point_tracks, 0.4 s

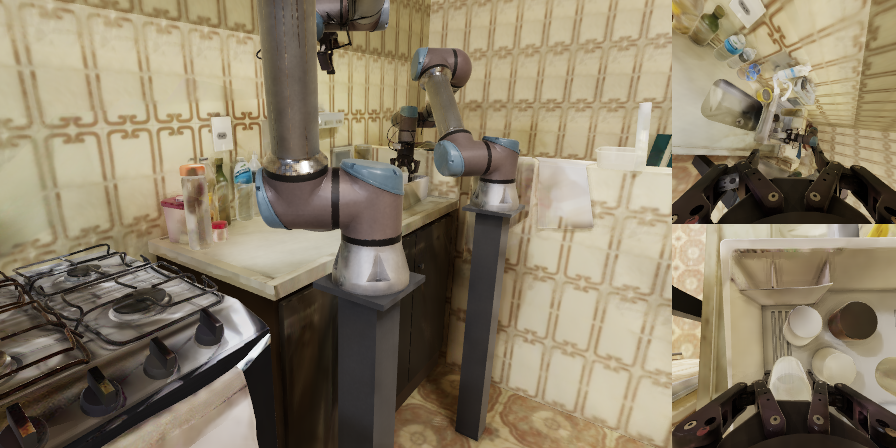R 305 -198 1846, -4 97 22, -78 -17 60, 57. L -5 -480 1202, 23 34 91, 15 -94 31, 87. Camera 546, 0 -96 -28
0: (405.5, 153.3, 1.819)
1: (411.1, 181.1, 1.823)
2: (396.1, 179.4, 1.869)
10: (324.0, 29.0, 1.093)
11: (337.1, 46.1, 1.219)
12: (331.5, 75.7, 1.186)

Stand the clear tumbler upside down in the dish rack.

0: (405.5, 154.5, 1.821)
1: (407.0, 181.8, 1.836)
2: (399.9, 181.0, 1.858)
10: (324.0, 29.1, 1.093)
11: (337.0, 46.0, 1.219)
12: (331.5, 75.8, 1.186)
